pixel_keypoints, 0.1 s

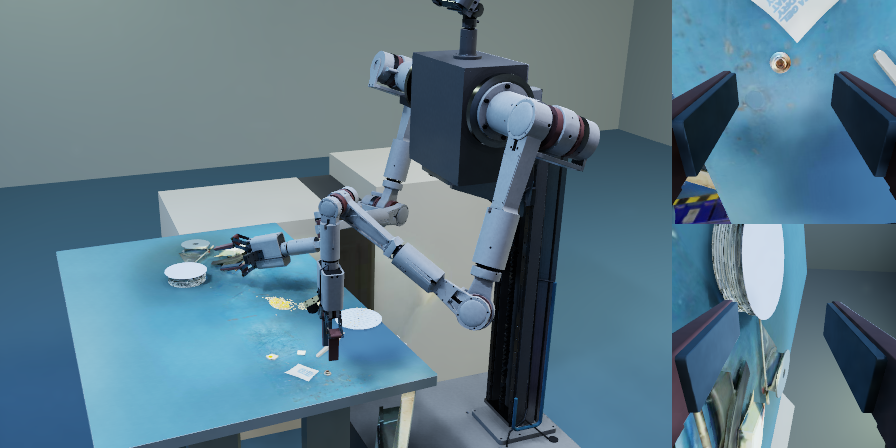R -306 91 2117, -90 14 40, -25 -93 -25, 49. L -12 266 1676, 0 94 34, -21 -33 92, 55. Camera 883, 0 -94 -34

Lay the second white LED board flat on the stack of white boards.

R426535497393564498384525497 L494609500491672502498699498
